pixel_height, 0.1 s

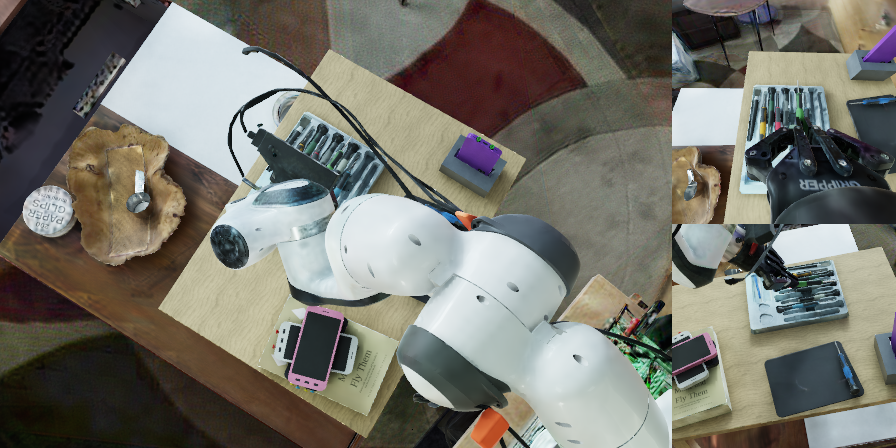R -26 1341 407, 36 77 53, 84 -1 -55, 11. Camera 1643, 0 97 24, 100 0 0

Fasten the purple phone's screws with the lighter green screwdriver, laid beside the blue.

R348168360477497516489
